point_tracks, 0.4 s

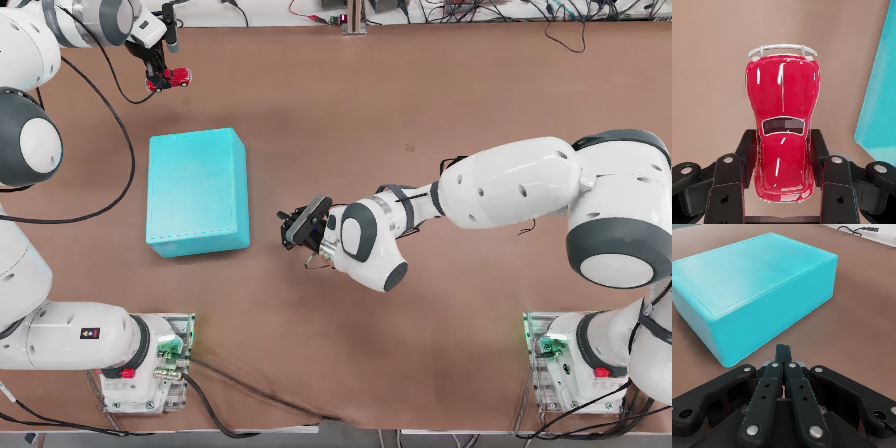R -128 -19 983, -69 -34 63, 60 -76 25, 1. L -455 -386 1071, 2 34 94, 23 92 -33, 40. Camera 1036, -2 -33 -94
0: (316.0, 233.9, 0.907)
1: (280.6, 219.5, 0.980)
2: (286.0, 213.1, 0.985)
10: (143.1, 44.3, 0.958)
11: (165.6, 87.6, 1.061)
12: (163.6, 69.4, 1.081)

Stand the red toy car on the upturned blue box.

0: (316.0, 234.0, 0.907)
1: (280.7, 219.4, 0.980)
2: (285.9, 213.3, 0.985)
10: (146.1, 58.2, 0.946)
11: (167.8, 94.1, 1.056)
12: (167.1, 87.9, 1.062)
